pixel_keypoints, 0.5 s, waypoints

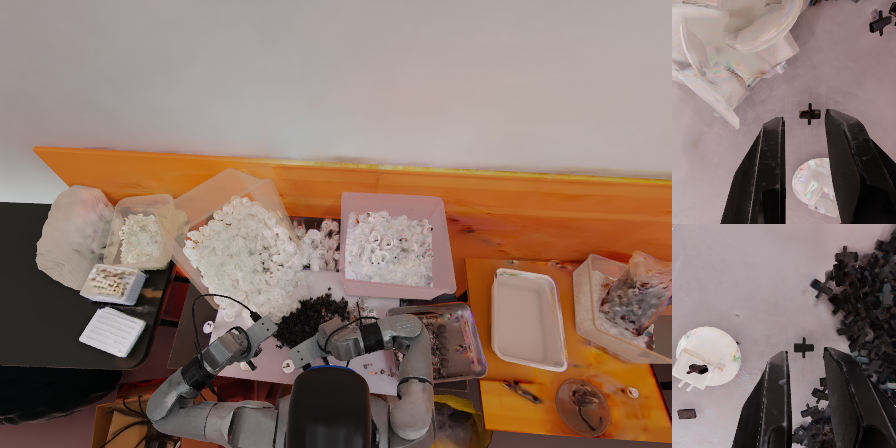R -45 342 929, -23 54 81, -46 -79 40, 15. L -215 332 932, 11 34 94, 69 66 -31, 16. Camera 1004, 2 -45 -89

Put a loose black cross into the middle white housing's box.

R492675508487704506479682509 L405686509424694509418681506
